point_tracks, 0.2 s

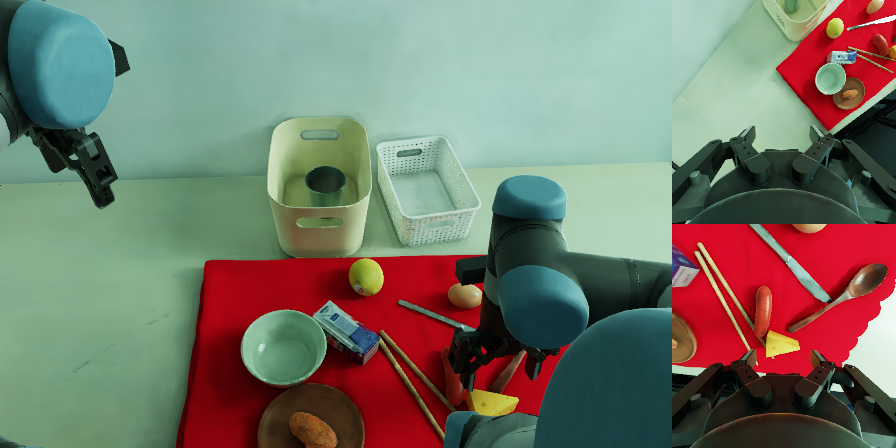R 225 212 774, 4 84 55, 98 -14 14, 85. L -296 -49 651, -1 67 75, 77 48 -42, 85. Camera 788, 0 -69 -73
0: (510.8, 312.9, 0.708)
1: (463.5, 384.8, 0.767)
2: (534.9, 371.4, 0.781)
10: (41.6, 95.5, 0.562)
11: (108.2, 203.1, 0.629)
12: (55.8, 162.4, 0.673)

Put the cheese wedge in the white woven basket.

0: (513.6, 326.8, 0.704)
1: (464.9, 397.1, 0.764)
2: (538.2, 386.4, 0.774)
